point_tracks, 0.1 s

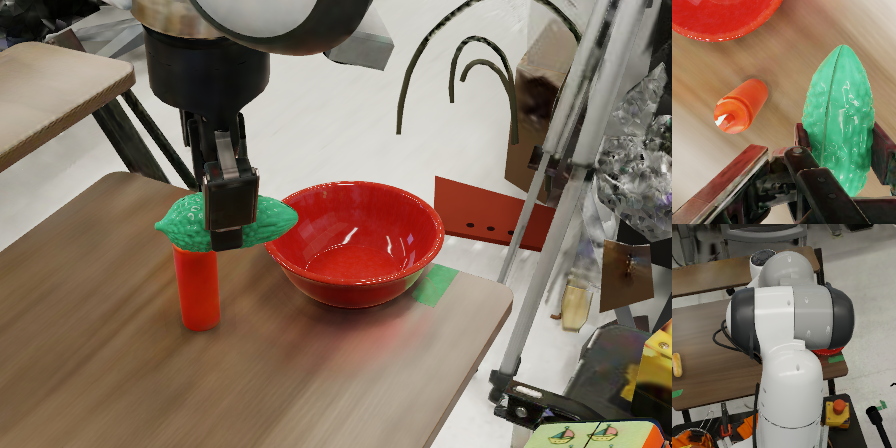R -80 -5 708, -2 73 68, 26 66 -71, 38. Camera 556, 0 -83 -56
0: (209.6, 72.9, 0.626)
1: (213.9, 189.8, 0.729)
2: (228.6, 244.5, 0.687)

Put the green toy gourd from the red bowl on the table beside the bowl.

0: (155.3, 104.4, 0.635)
1: (169.2, 241.3, 0.718)
2: (172.6, 259.5, 0.703)
